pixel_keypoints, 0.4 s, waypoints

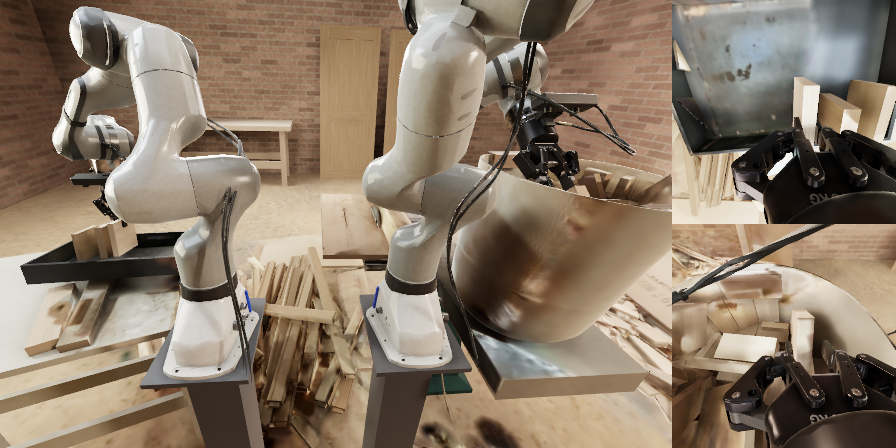R 469 -73 605, 8 91 -40, -99 3 -12, 45. L -738 -2 988, -1 96 26, -99 3 -12, 18. Camera 533, 3 -89 -45

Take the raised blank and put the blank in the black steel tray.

R706398482740469480715470480 L281456505285507506292507505
